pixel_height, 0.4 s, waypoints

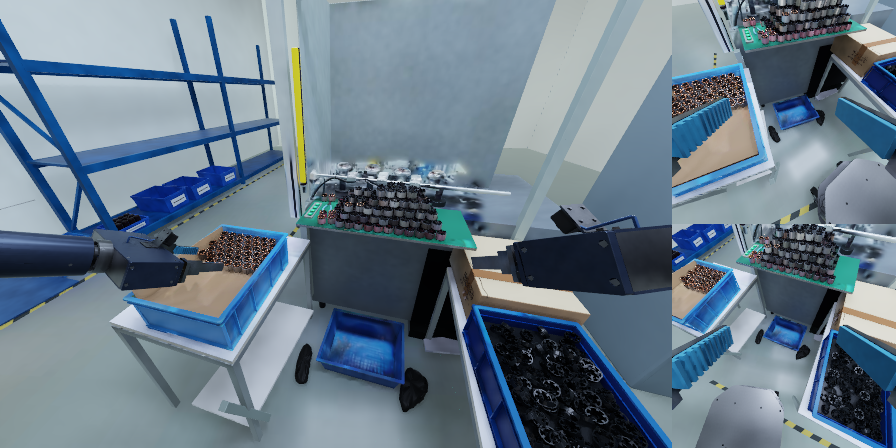R 244 202 247, -12 65 75, 99 0 15, 92. L -287 315 390, 46 57 68, 83 0 -56, 92. Base. Camera 738, 0 51 86, 100 0 0

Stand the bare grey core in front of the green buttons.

R513259537500500500499 L204258423 B521498501
